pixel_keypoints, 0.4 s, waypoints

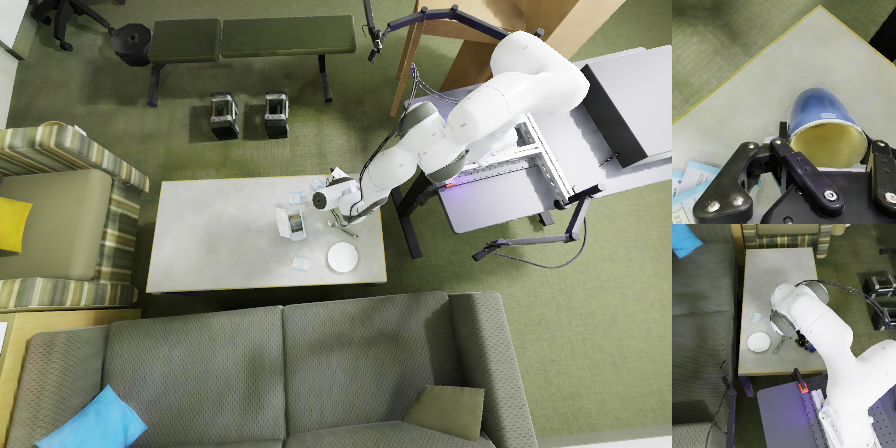R 69 -150 1307, 38 -19 90, 74 64 -18, 62. Camera 1251, 0 -28 -96

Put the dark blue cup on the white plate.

R506452467512445467519453472
